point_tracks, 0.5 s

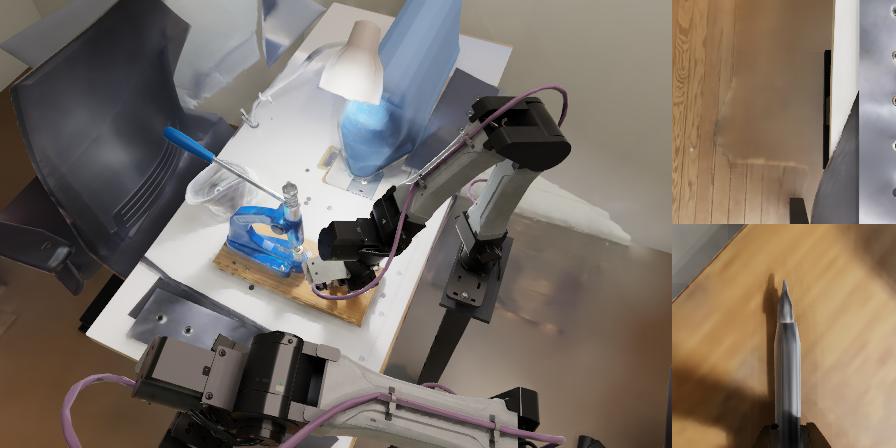R 3 114 1053, -40 46 80, -33 -88 34, 6. L -162 222 638, -45 34 82, 37 -77 52, 90. Camera 977, 0 -55 -83
0: (363.6, 256.2, 0.957)
1: (339.6, 286.6, 1.048)
2: (335.2, 274.6, 1.057)
10: (231.1, 400.2, 0.539)
11: (224.1, 365.1, 0.667)
12: (179.3, 451.1, 0.610)

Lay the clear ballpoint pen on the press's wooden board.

0: (362.0, 256.4, 0.954)
1: (336.8, 285.9, 1.045)
2: (333.4, 276.5, 1.052)
